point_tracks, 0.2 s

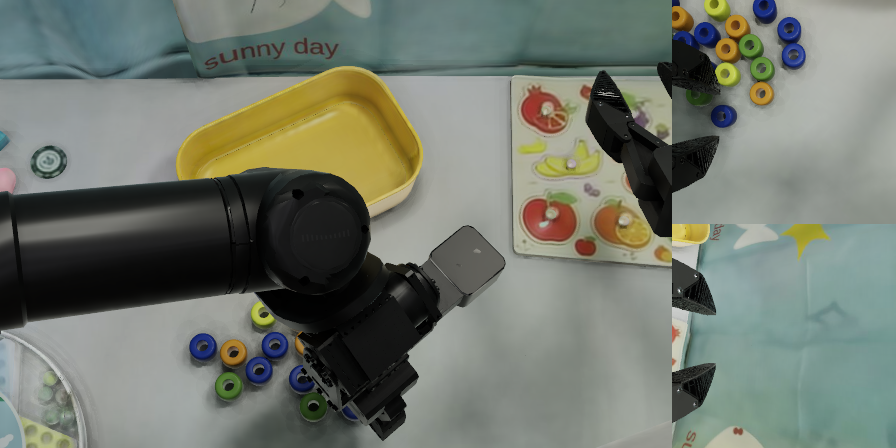R 261 -130 733, -15 -73 66, 99 -15 6, 49. L 20 166 807, 0 38 93, 64 71 -29, 42. Camera 859, 0 -37 -93
0: (692.6, 170.6, 0.653)
1: (595.5, 81.3, 0.731)
2: (672.1, 70.5, 0.735)
10: (359.8, 369.4, 0.696)
11: (378.0, 421.2, 0.798)
12: (336.5, 371.6, 0.816)

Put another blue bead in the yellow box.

0: (693.2, 170.0, 0.653)
1: (595.7, 80.9, 0.731)
2: (672.5, 70.0, 0.734)
10: (360.7, 374.0, 0.711)
11: (378.5, 424.2, 0.813)
12: (337.6, 375.3, 0.831)
